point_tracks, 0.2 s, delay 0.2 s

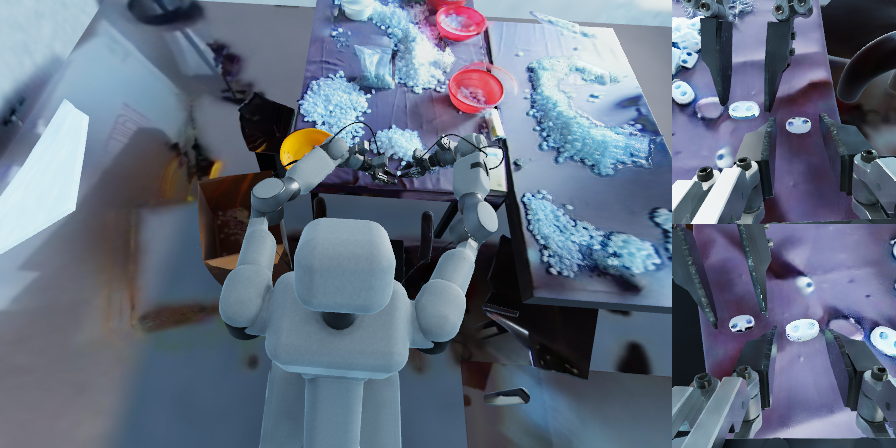R 266 -207 1424, -65 19 73, 26 -85 46, 34. L 233 -177 1407, 78 29 55, -2 89 -46, 28. Camera 1174, 1 -46 -89
0: (426.5, 163.5, 1.336)
1: (400.4, 178.2, 1.412)
2: (402.8, 167.7, 1.436)
10: (372.3, 168.2, 1.341)
11: (394.5, 184.7, 1.396)
12: (393.8, 174.7, 1.417)

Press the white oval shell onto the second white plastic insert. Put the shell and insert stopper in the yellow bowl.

0: (425.9, 163.6, 1.339)
1: (400.0, 177.4, 1.416)
2: (402.0, 168.4, 1.437)
10: (372.1, 169.4, 1.347)
11: (394.1, 184.9, 1.403)
12: (393.5, 176.7, 1.422)
